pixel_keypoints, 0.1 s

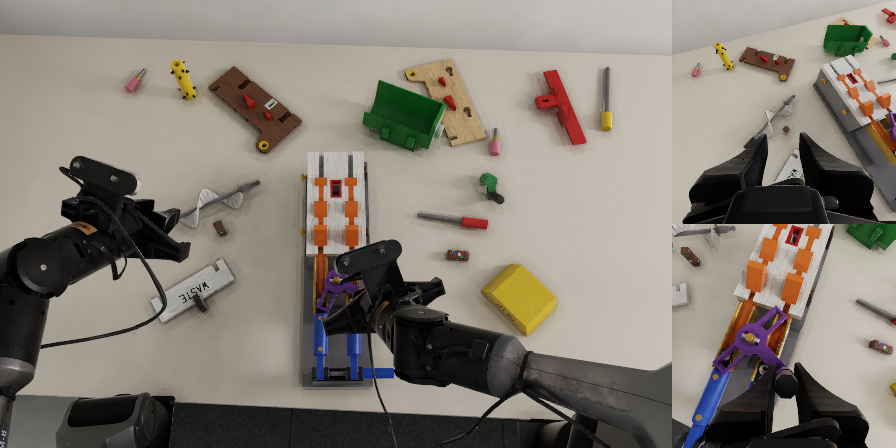R 49 99 741, -16 -10 98, 95 -29 12, 16. L -230 -15 679, 26 -29 92, 93 34 -15, 31. Camera 840, -1 -38 -93

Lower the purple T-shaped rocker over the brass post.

R548646494526610498539607494 L262527500343494500306472501
